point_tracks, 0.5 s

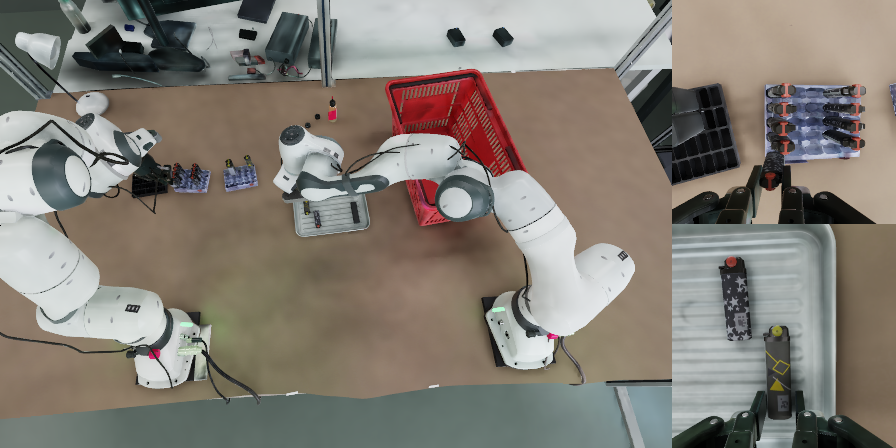R -109 -96 1302, 1 41 91, -99 12 -4, 29. L -581 -148 1266, 19 32 93, 98 -6 -19, 20. Camera 1166, -1 -41 -91
0: (301.9, 179.2, 1.192)
1: (312.0, 195.9, 1.303)
2: (298.3, 197.6, 1.301)
10: (143.4, 164.8, 1.155)
11: (172.2, 180.6, 1.262)
12: (161.9, 181.5, 1.270)

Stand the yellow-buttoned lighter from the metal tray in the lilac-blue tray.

0: (301.9, 179.2, 1.192)
1: (312.1, 196.0, 1.303)
2: (298.3, 197.7, 1.301)
10: (145.1, 165.1, 1.162)
11: (171.1, 181.2, 1.272)
12: (165.9, 181.7, 1.275)
